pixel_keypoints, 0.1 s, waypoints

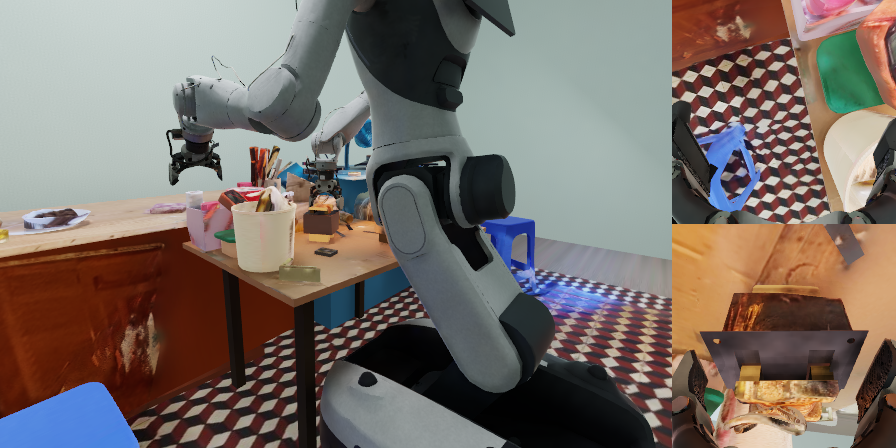R -39 -52 1303, -3 99 12, 96 6 -28, 115. L -396 -121 998, -27 71 65, 86 -13 50, 121. Camera 352, 0 -97 -23

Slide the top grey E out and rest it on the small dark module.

R492424510474470511510474510
